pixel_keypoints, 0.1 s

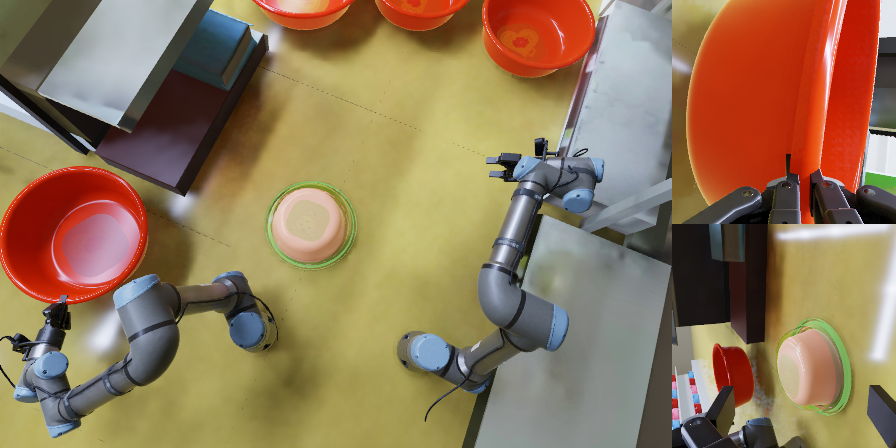R 494 -185 1390, -88 -10 47, 41 36 84, 87. L -897 250 1407, -8 -77 63, 0 -63 -77, 7. Camera 1676, 4 -27 -96

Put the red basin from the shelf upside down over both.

R690418500648403497652428503 L205661451218607460221613455
